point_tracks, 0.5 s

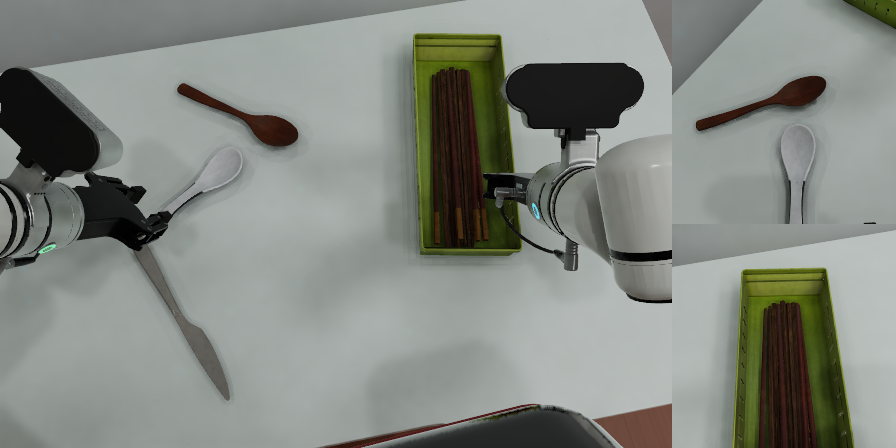R 186 -43 719, 0 -13 99, 100 1 0, 15. L -196 -17 712, 28 -7 96, 73 66 -17, 33. Camera 781, 0 -38 -92
0: (550.5, 192.0, 0.600)
1: (498.2, 182.0, 0.719)
2: (531.9, 182.3, 0.719)
10: (70.1, 213.9, 0.597)
11: (163.4, 224.8, 0.707)
12: (128.2, 191.1, 0.716)

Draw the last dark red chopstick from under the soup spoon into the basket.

0: (556.5, 193.0, 0.595)
1: (503.4, 182.4, 0.714)
2: (537.0, 182.8, 0.714)
10: (62.5, 218.2, 0.588)
11: (158.6, 229.0, 0.698)
12: (121.9, 193.7, 0.707)
